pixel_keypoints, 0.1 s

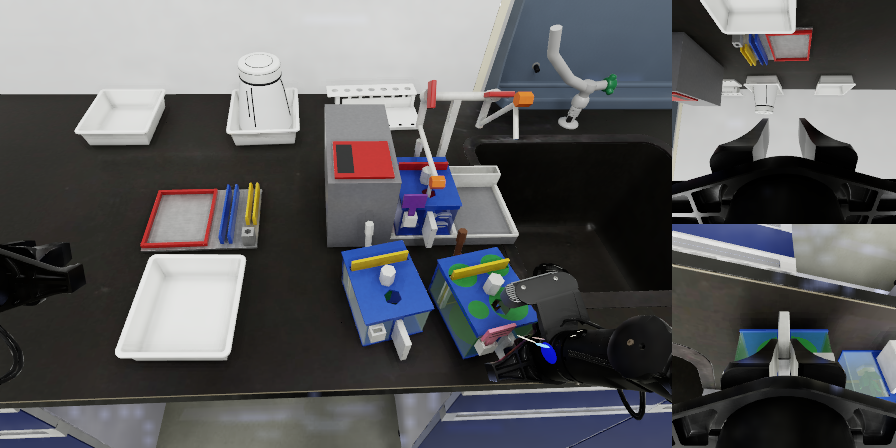R 255 183 552, -14 29 95, -96 18 -20, 10. L -304 31 406, 4 -28 96, -100 -3 3, 30. Camera 604, 3 -66 -75

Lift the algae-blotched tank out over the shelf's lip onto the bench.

R738707510683701505672707508 L113628500183543500234545499
